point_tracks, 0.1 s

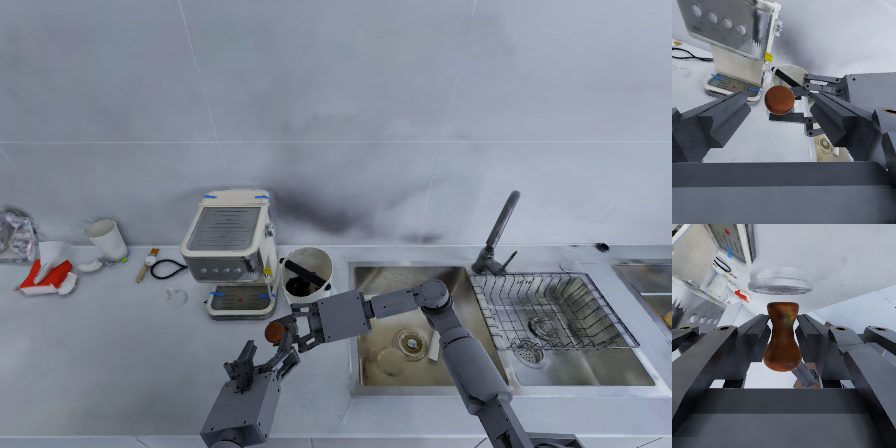R -127 242 713, -92 30 23, 22 92 -32, 28. L -134 237 645, 6 -33 94, 95 -28 -16, 66. Base. Camera 991, 0 -73 -68
0: (328.5, 319.9, 0.685)
1: (277.2, 321.5, 0.720)
2: (280.8, 343.8, 0.705)
10: (251.4, 390.2, 0.532)
11: (289.4, 336.6, 0.638)
12: (250.4, 346.2, 0.652)
base: (0.000, 0.000, 0.000)

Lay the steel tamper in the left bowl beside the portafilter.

0: (328.6, 319.8, 0.685)
1: (278.3, 327.9, 0.716)
2: (279.8, 337.1, 0.709)
10: (234.7, 419.8, 0.475)
11: (279.6, 355.8, 0.582)
12: (237.1, 365.8, 0.595)
